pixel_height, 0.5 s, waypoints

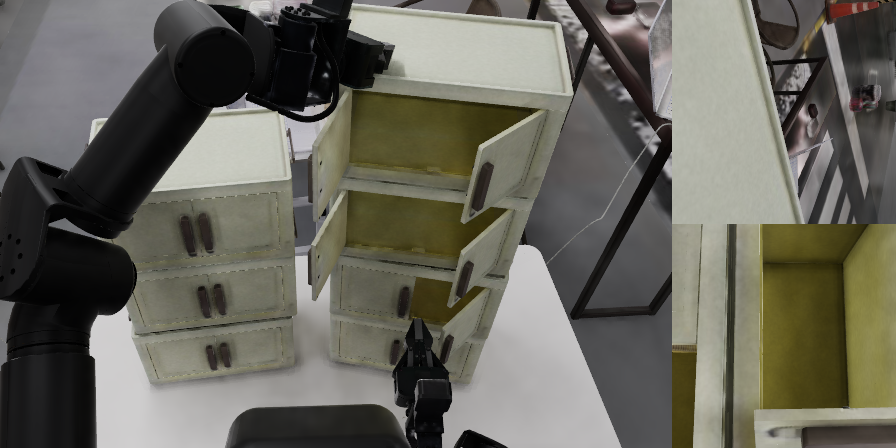R 152 844 567, 1 -15 99, 100 0 -1, 0. L 72 428 718, 55 40 73, 80 -1 -60, 0. Camera 1188, 2 72 69, 100 -2 0

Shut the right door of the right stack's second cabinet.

R461342341498500499500 L384060751499501502500
